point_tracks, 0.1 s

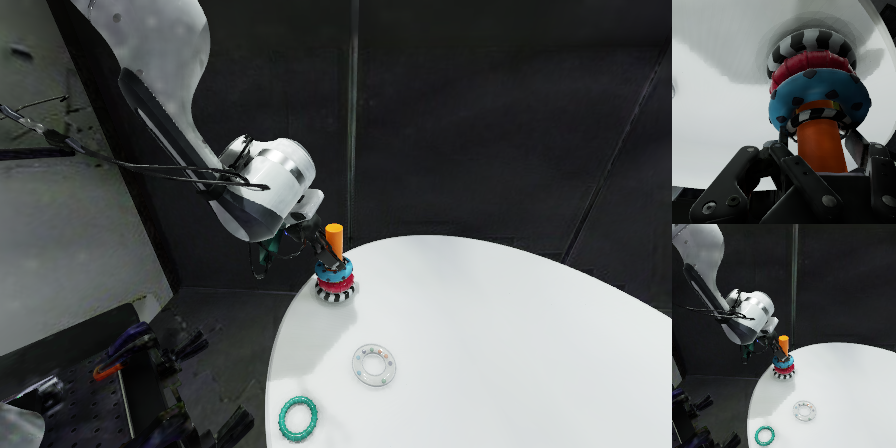R 3 88 624, 56 65 51, -24 -46 85, 60. Camera 473, -1 -88 -48
0: (307.4, 228.5, 0.563)
1: (341.4, 269.2, 0.590)
2: (333.6, 250.5, 0.659)

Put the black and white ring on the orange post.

0: (307.3, 228.6, 0.563)
1: (342.9, 272.9, 0.578)
2: (332.4, 247.6, 0.670)
